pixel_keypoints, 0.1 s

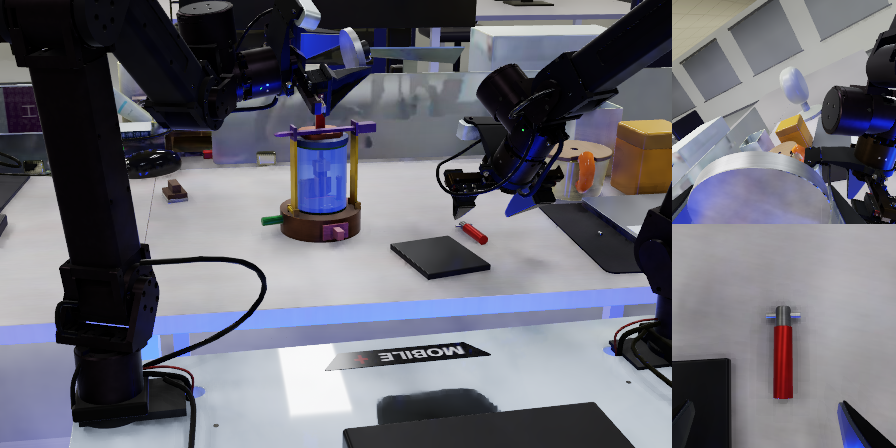R 206 -16 1158, -24 56 79, 95 -5 32, 78. L 18 -208 1028, 92 -25 30, 38 70 -60, 66. Camera 437, 1 -94 -35

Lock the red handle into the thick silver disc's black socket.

R684409501619492503684481503 L423277500522265512508234488
